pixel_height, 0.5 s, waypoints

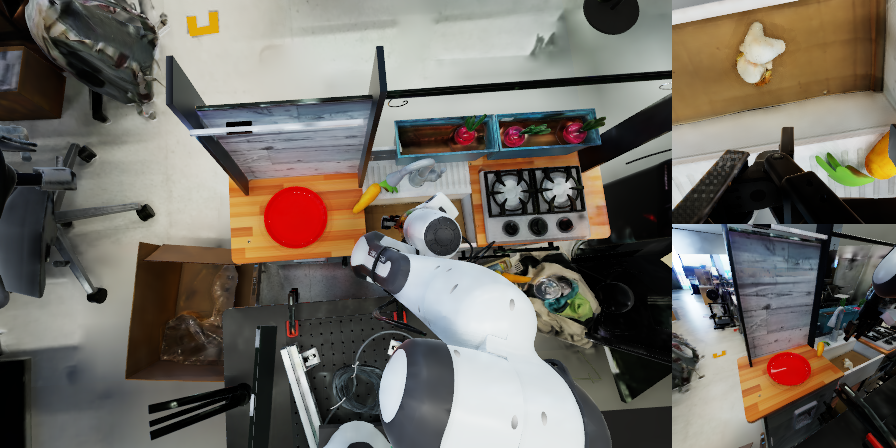R 182 1009 155, -4 97 24, -100 -5 6, 59. Camera 1118, 0 99 14, 100 0 0

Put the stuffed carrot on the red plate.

R363204086513564498499
